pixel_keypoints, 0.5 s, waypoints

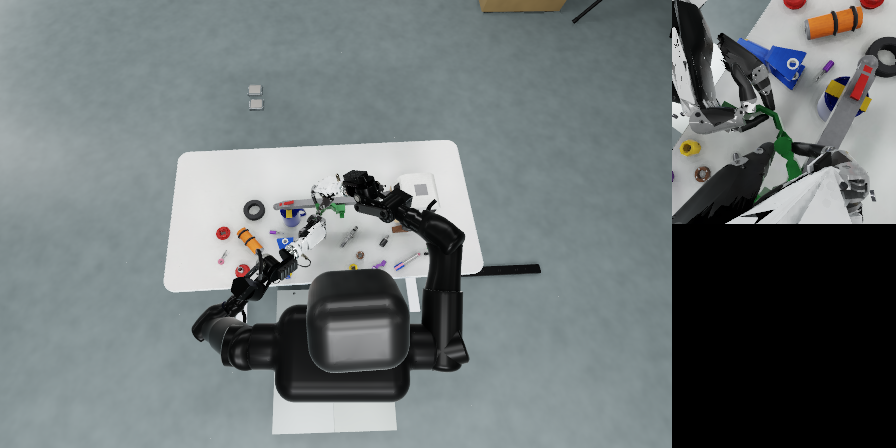R -62 -58 1098, -38 62 68, -57 -74 36, 13, tips -17 124 197, -18 158 214, -29 117 165, -49 121 160, -70 124 156. L -81 0 1135, -9 -43 90, 99 -12 5, 6, tips 20 115 205, 22 154 208, 30 114 157, 51 119 153, 72 125 149. Camera 1207, 1 -35 -94

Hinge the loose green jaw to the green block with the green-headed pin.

R495437497484478499480471495t500499500i500500500 L479523501480499500475500501t500500500m500500500
